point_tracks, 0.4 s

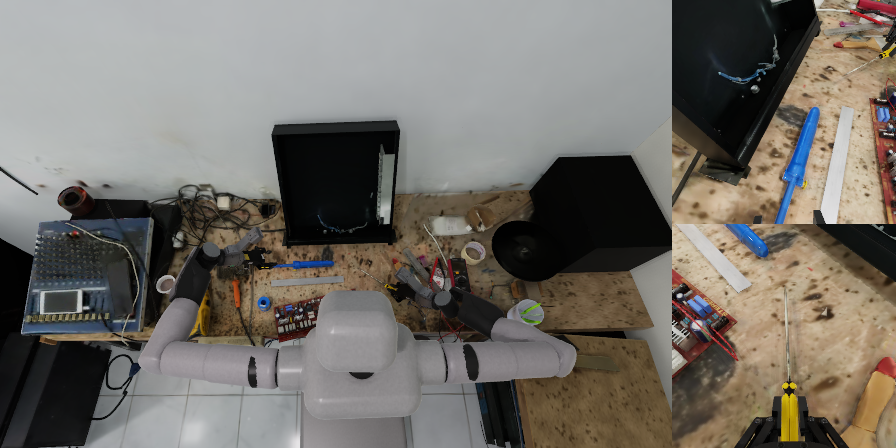R 216 249 1350, -57 -5 82, 61 -69 39, 14. L -249 130 1326, 64 9 76, 43 78 -45, 49. Camera 1345, -2 -49 -87
0: (415.3, 294.7, 1.252)
1: (389.4, 291.5, 1.344)
2: (394.2, 284.8, 1.357)
10: (244.1, 257.7, 1.234)
11: (273.7, 265.8, 1.310)
12: (267.5, 250.7, 1.342)

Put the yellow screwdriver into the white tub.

0: (441.5, 289.3, 1.183)
1: (415.4, 288.0, 1.283)
2: (417.9, 283.6, 1.290)
10: (244.1, 257.7, 1.234)
11: (273.8, 265.8, 1.310)
12: (267.5, 250.6, 1.342)
